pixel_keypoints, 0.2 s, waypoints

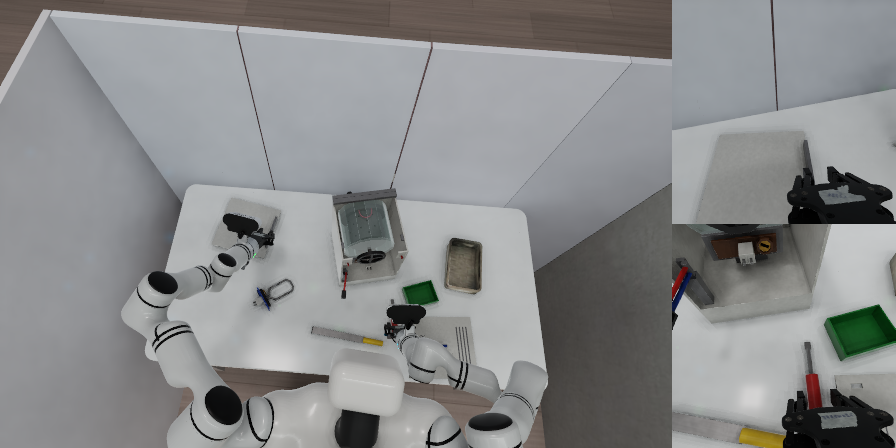R 182 307 1220, -4 1 100, 100 -1 4, 37. L -221 28 1273, 15 -25 96, 97 24 -9, 26. Camera 1269, 2 -41 -91

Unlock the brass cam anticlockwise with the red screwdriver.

R567667510552651509567651509 L417530500
